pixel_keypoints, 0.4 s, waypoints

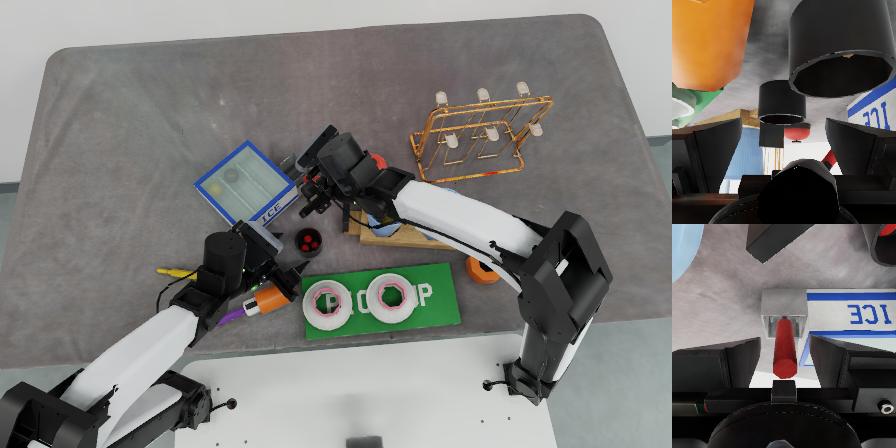R -36 -85 782, -47 -18 87, -70 67 -25, 44. L -86 51 774, 57 -29 77, -69 -67 27, 74. Camera 796, -1 -35 -94

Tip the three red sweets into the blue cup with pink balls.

R540442424517415437490451434 L410574500440514500472565500
